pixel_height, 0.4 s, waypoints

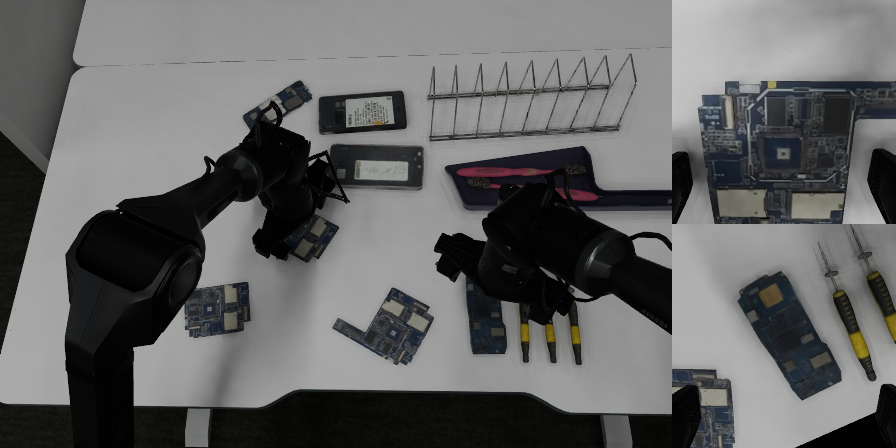R 138 751 248, 1 100 5, 86 2 -51, 93. L -127 845 387, -3 100 0, 53 2 85, 94. Camera 858, -7 91 42, 100 8 0

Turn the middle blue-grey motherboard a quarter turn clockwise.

R499293103498500498501 L298227013500500500499
